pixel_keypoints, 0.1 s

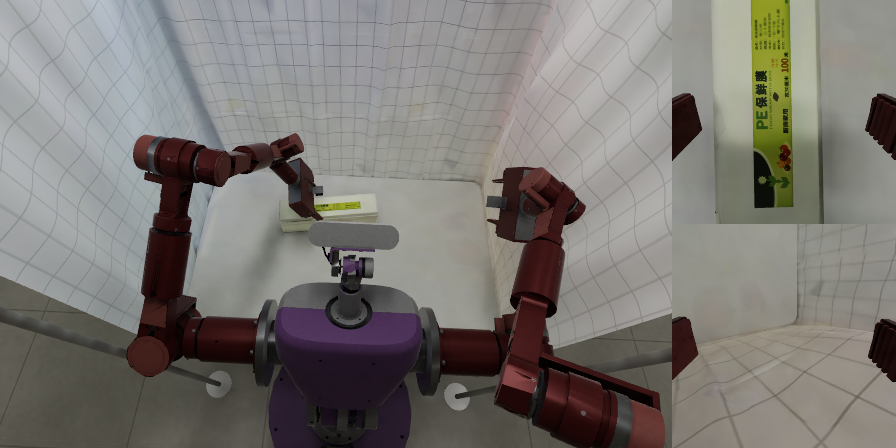R 406 -58 976, -3 -12 99, 8 -99 -12, 92. L -60 -64 1277, 40 40 82, 7 88 -47, 92. Camera 1235, 1 -46 -89

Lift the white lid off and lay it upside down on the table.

R682471500 L464443500483491501480448501
